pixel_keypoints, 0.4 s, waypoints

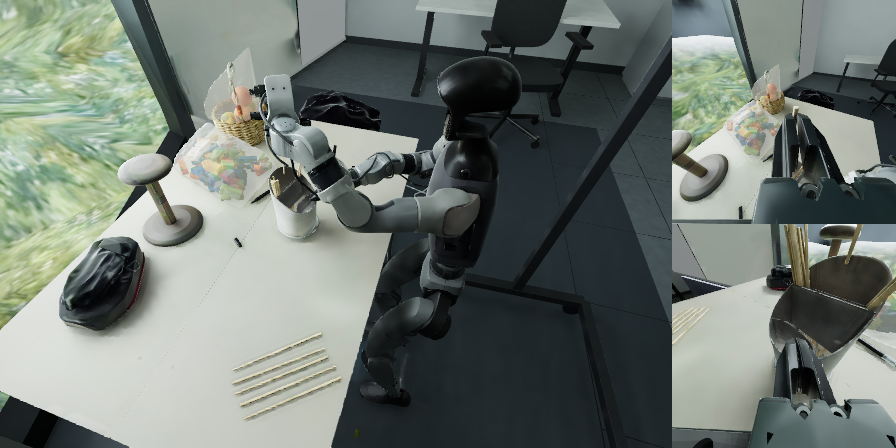R -61 -70 949, -91 41 -7, -36 -68 64, 0. L -127 -261 774, -22 -60 77, 98 -13 17, 3. Camera 757, 0 -69 -72

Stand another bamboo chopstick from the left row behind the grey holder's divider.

R517437504480468507477461507 L455390593452365590446365592
